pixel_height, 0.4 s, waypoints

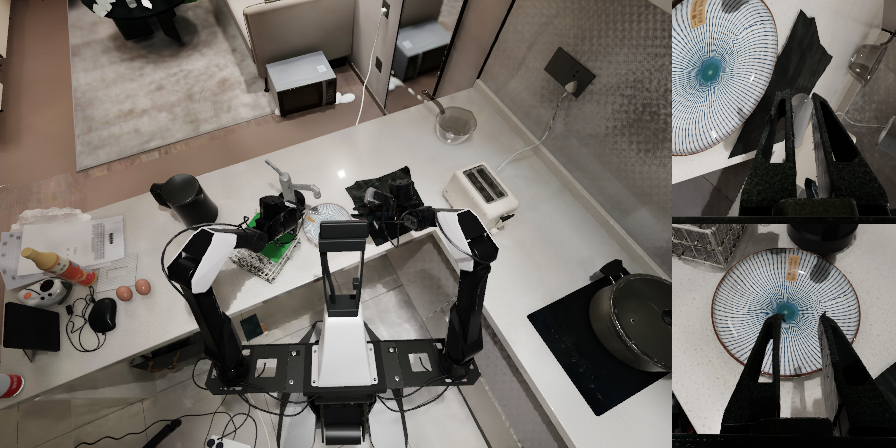R 67 889 501, -86 44 25, 28 1 96, 20. L -108 900 514, 44 58 68, 18 -80 57, 10. Camera 1042, 0 89 46, 100 0 0

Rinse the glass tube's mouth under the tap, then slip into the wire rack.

R356212155501501500504 L303211143544558569490
